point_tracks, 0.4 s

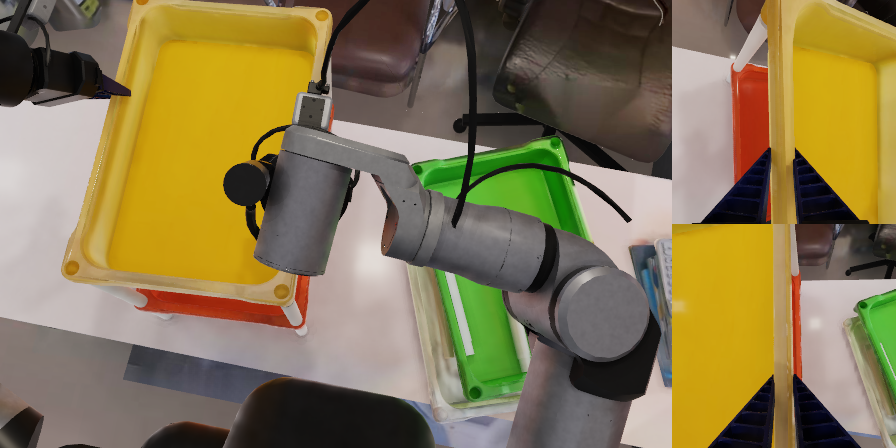R -45 -61 764, -7 -20 98, 98 15 10, 19. L -315 -191 809, 48 -9 87, 87 -5 -48, 22. Camera 1123, 0 -30 -95
0: (304.4, 192.5, 0.647)
1: (288.9, 177.2, 0.762)
2: (317.0, 181.7, 0.766)
10: (41.8, 81.8, 0.704)
11: (129.5, 90.0, 0.799)
12: (109.5, 94.7, 0.819)

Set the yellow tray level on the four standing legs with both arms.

0: (304.2, 193.9, 0.654)
1: (295.4, 179.6, 0.770)
2: (309.7, 181.9, 0.772)
10: (44.1, 83.5, 0.709)
11: (125.8, 92.6, 0.809)
12: (116.4, 94.7, 0.819)
